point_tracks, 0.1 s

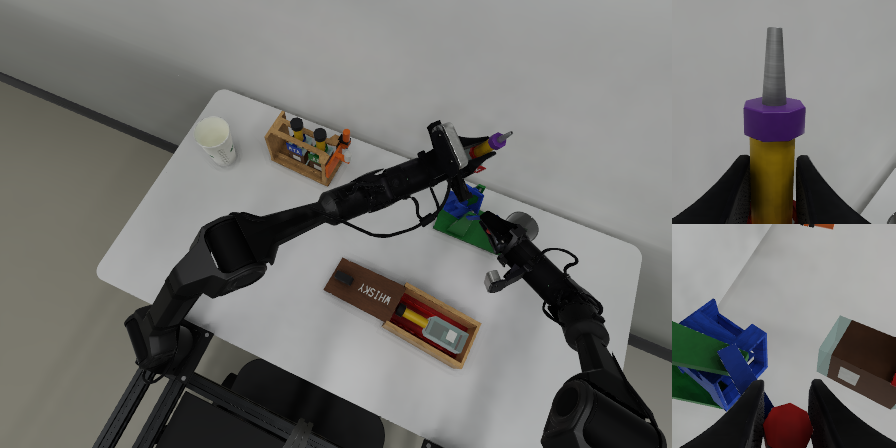R 304 -7 749, -50 -71 50, -28 -41 -87, 22. L 265 -135 665, 92 -37 15, 38 92 -8, 20. Camera 869, 0 -34 -94
0: (532.3, 266.4, 0.689)
1: (486.3, 225.0, 0.767)
2: (487.7, 216.3, 0.731)
10: (424.9, 171.7, 0.647)
11: (488.6, 158.6, 0.663)
12: (479.4, 138.3, 0.666)

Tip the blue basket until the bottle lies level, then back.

0: (531.1, 266.5, 0.692)
1: (485.3, 225.7, 0.771)
2: (486.6, 216.8, 0.735)
10: (424.8, 171.5, 0.647)
11: (486.3, 153.5, 0.665)
12: (481.7, 143.4, 0.666)
